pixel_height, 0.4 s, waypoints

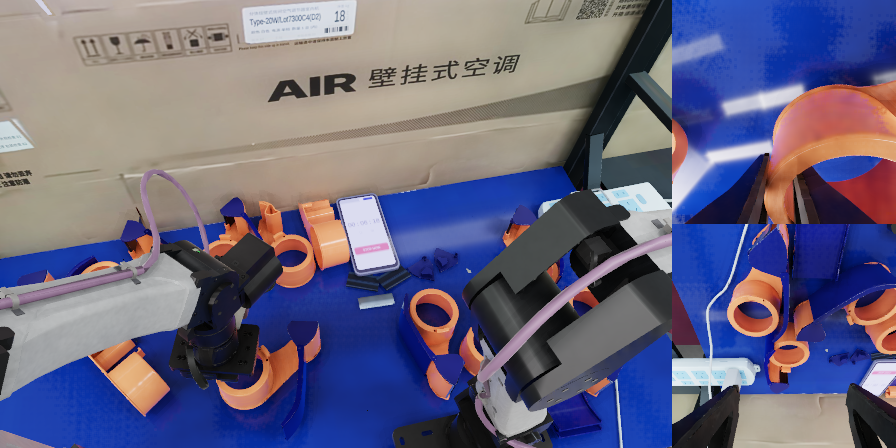R 360 526 286, -9 95 29, -97 -2 -24, 62. L -159 672 251, -9 100 0, 99 9 -5, 12. Camera 733, 0 80 60, 100 0 0

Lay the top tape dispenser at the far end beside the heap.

R637298206500500500501 L222378038499502502488
